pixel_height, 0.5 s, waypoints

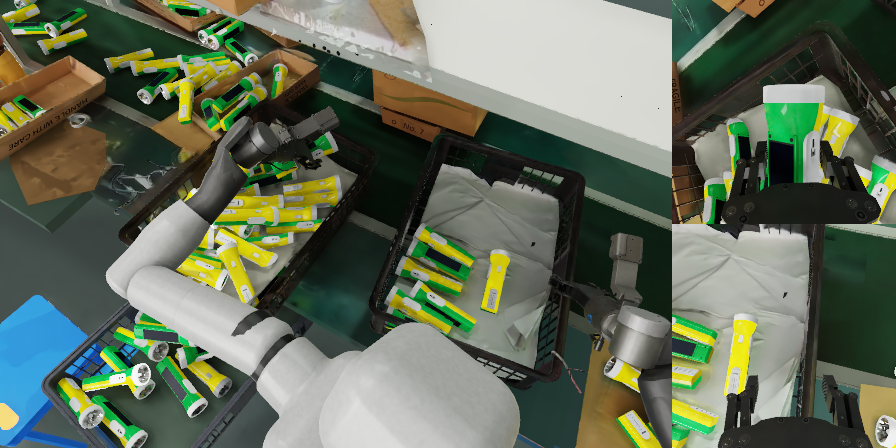R 490 798 376, 18 72 67, 96 0 -27, 62. L -52 801 732, 39 71 59, 47 39 -79, 48. Camera 1030, 1 84 54, 100 -1 0

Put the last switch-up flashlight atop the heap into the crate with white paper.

R596303241511494497501 L371158268518477474470
